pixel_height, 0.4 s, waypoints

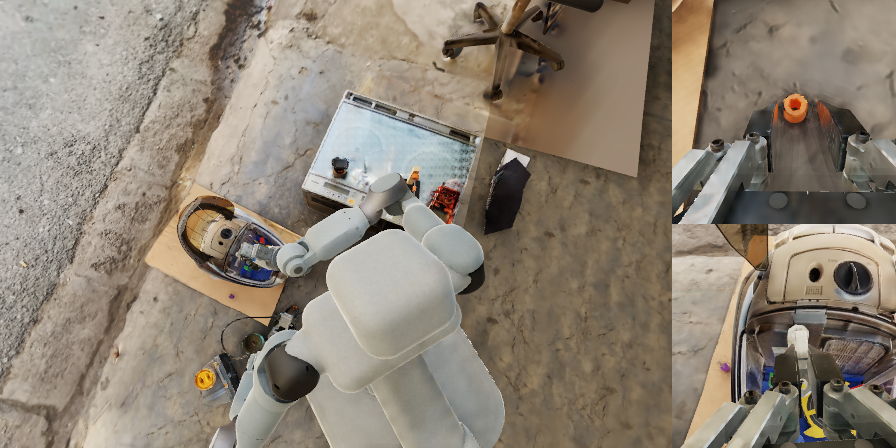R -332 1266 235, -69 70 18, 25 0 97, 8. L -171 1514 59, 27 69 67, 92 1 -38, 30. Camera 1531, 0 96 27, 100 0 0

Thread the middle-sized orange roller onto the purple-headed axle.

R242255265501500501492 L295308010500500500495
